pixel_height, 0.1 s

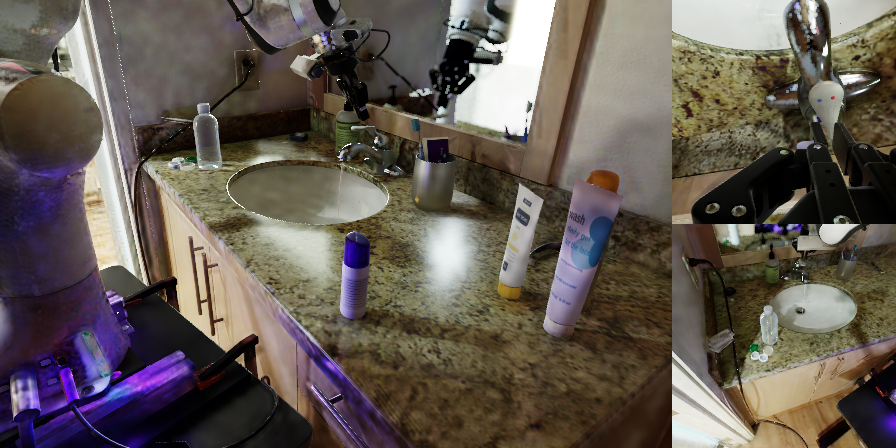R 66 228 1068, 40 91 14, -33 0 94, 14. Camera 379, 1 44 90, 100 -1 0

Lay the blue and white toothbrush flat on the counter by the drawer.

R372094205506518520516
